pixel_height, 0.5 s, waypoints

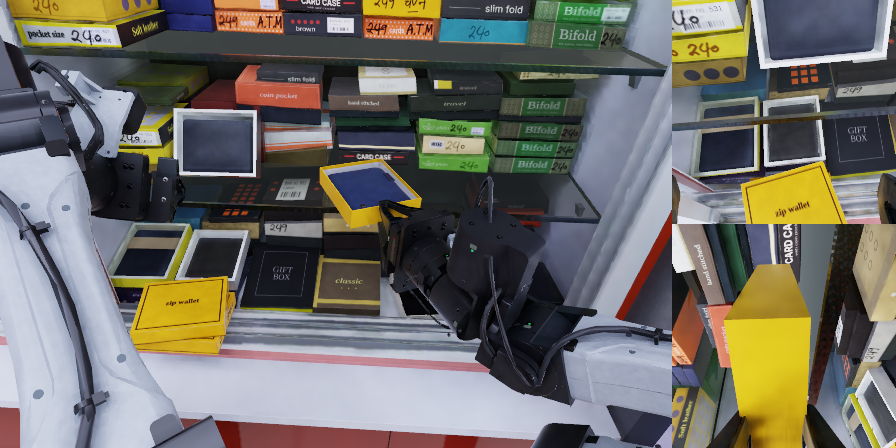R 75 294 467, -38 -4 92, -1 100 4, 26. L -231 246 442, 6 53 85, 99 4 -9, 98. Camera 538, 1 55 83, 100 -2 0

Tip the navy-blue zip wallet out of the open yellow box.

R370240248495462468497 L137188292
